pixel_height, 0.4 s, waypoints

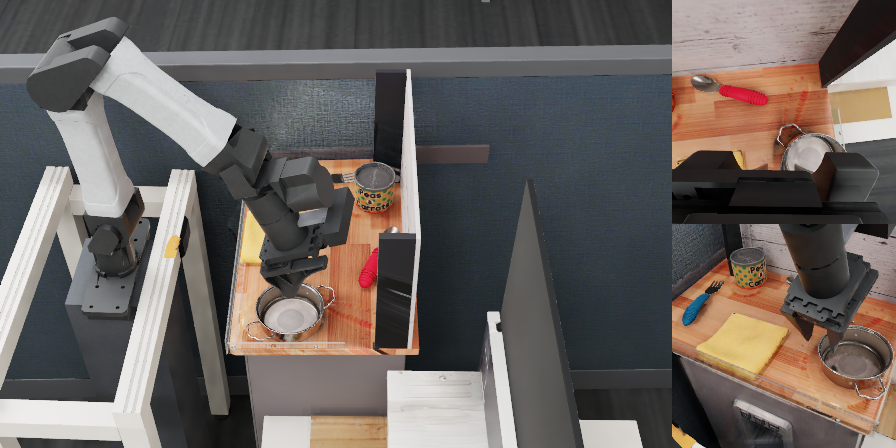R -76 1061 909, 40 92 -6, -15 0 -99, 41. Camera 1093, 0 72 70, 100 1 0

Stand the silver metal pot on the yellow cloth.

R292285025500500500499
